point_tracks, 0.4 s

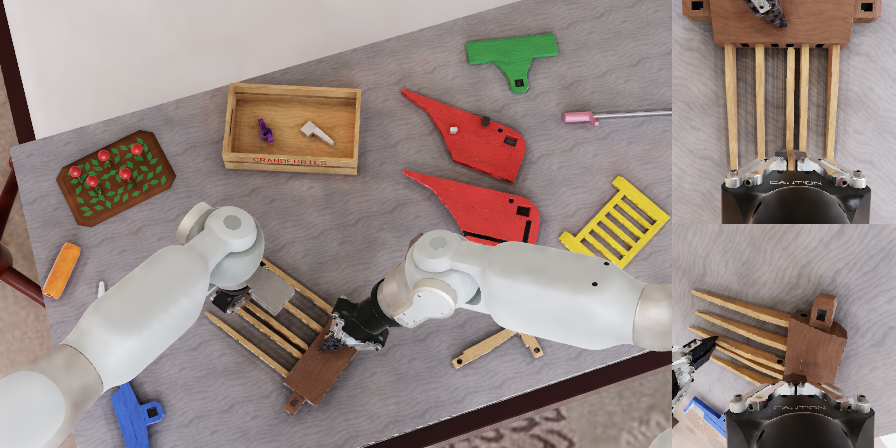R -21 184 1350, -54 43 72, 77 60 22, 0. L -142 119 1397, -2 32 95, -61 75 -26, 8. Camera 1458, 0 -33 -95
0: (367.3, 318.8, 1.263)
1: (316.9, 343.2, 1.348)
2: (327.3, 350.8, 1.352)
10: (238.2, 280.5, 1.283)
11: (238.8, 307.5, 1.393)
12: (250.2, 293.7, 1.400)

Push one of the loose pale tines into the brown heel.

0: (368.0, 319.4, 1.265)
1: (318.3, 344.0, 1.350)
2: (328.7, 351.5, 1.355)
10: (243.8, 284.7, 1.281)
11: (244.5, 310.4, 1.391)
12: (254.8, 297.8, 1.398)
